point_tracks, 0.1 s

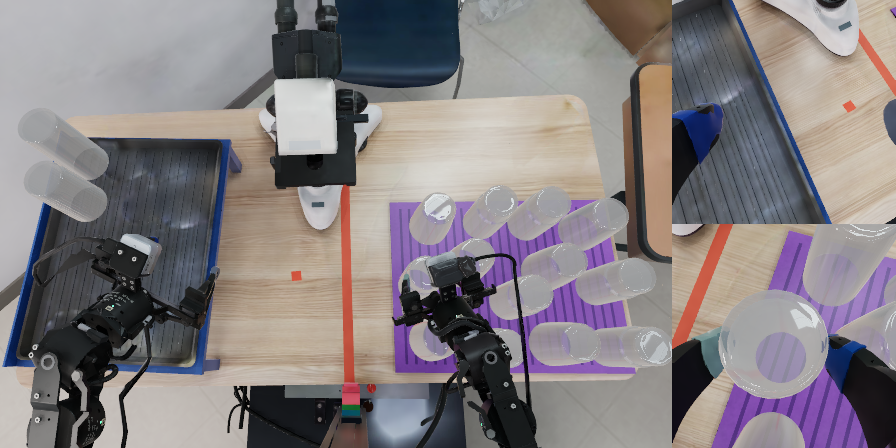R 153 87 740, -18 -45 87, 95 -30 5, 60. L -223 48 637, 36 -51 78, 90 40 -16, 100. Camera 868, -5 -29 -96
0: (455.2, 319.8, 0.635)
1: (403.4, 281.5, 0.738)
2: (447.4, 267.5, 0.742)
10: (124.2, 310.5, 0.543)
11: (219.8, 273.2, 0.627)
12: (151.1, 240.0, 0.646)

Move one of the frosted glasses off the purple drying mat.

0: (454.5, 318.4, 0.630)
1: (406.0, 278.9, 0.733)
2: (442.3, 266.9, 0.736)
10: (124.1, 310.6, 0.543)
11: (219.7, 273.3, 0.627)
12: (151.0, 240.1, 0.646)
